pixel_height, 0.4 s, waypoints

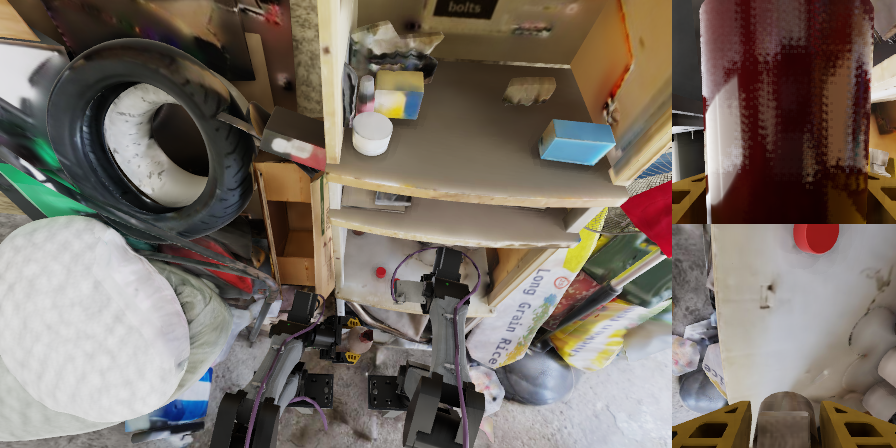R 240 884 347, 10 92 38, 2 -38 92, 30. L 40 922 230, 85 52 1, 8 -14 99, 59. Camera 1482, -1 84 54, 100 1 0

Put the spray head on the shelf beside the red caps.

R422288532476488503470 L359341593484500485460
